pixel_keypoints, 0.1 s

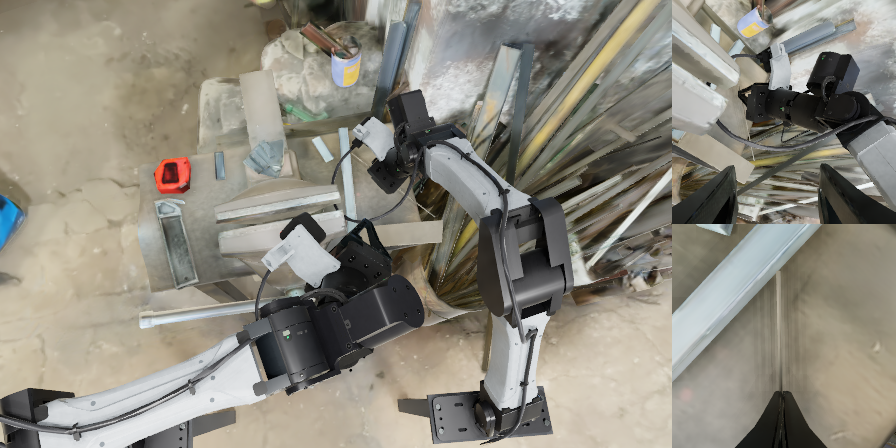R 87 -105 955, -32 7 95, 65 -71 27, 1. L 26 19 646, 15 -62 77, 57 -58 -58, 45. Camera 885, 3 -34 -94

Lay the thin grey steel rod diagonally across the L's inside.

R570405500540426501545419499 L507618500534499498504541502
